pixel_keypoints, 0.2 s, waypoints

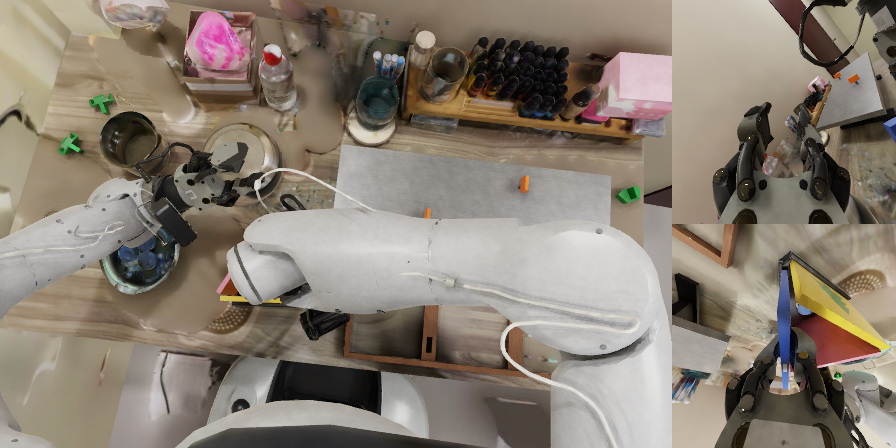R -79 66 793, -4 10 99, -88 46 -8, 9. L -128 -83 707, 90 -26 -33, 42 69 59, 34. Camera 913, 0 -17 -99

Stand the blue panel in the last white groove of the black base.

R447558509457556507447565508 L351452500425439502405394498
